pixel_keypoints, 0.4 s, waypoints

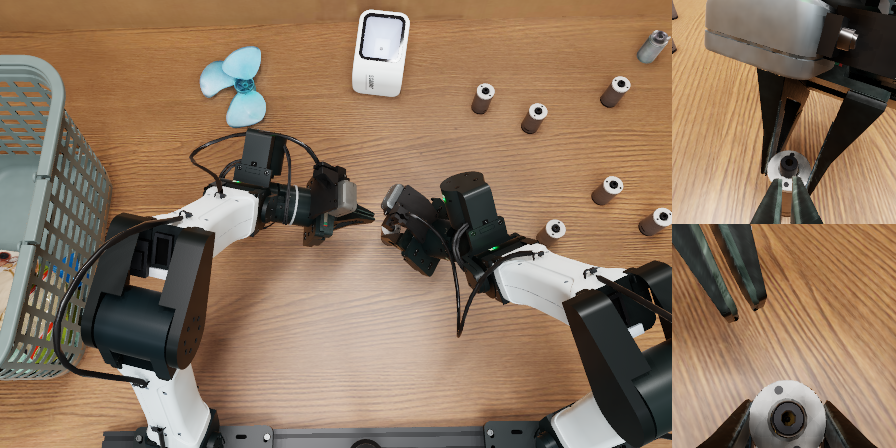R 91 10 903, -61 -12 79, 50 -83 26, 30. L 45 -10 862, 95 14 29, -3 94 -35, 3. Camera 902, -4 -33 -94

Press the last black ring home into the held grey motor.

R616527501553527502563498499 L456476502531502504531485502
